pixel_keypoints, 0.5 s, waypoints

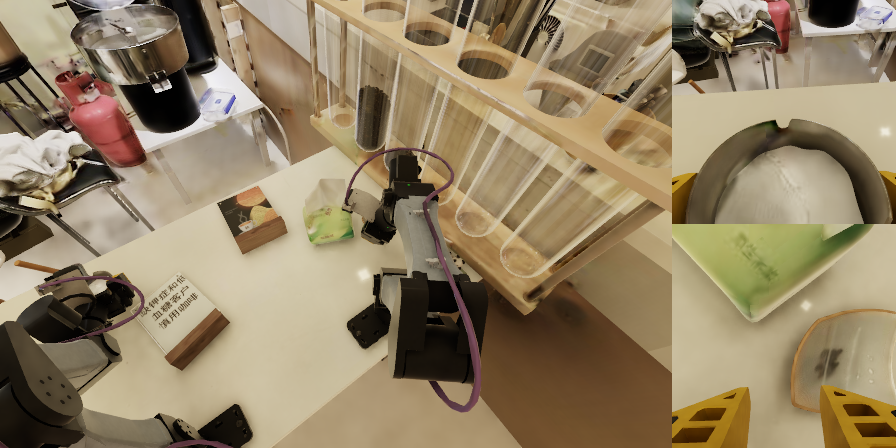R 88 5 759, -25 19 95, 45 -85 29, 32. L -528 142 679, -50 -40 77, 85 -42 32, 82. Camera 705, 0 -56 -83

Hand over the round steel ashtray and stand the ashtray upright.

R562502523537523526546490519 L223672502236606481198644482
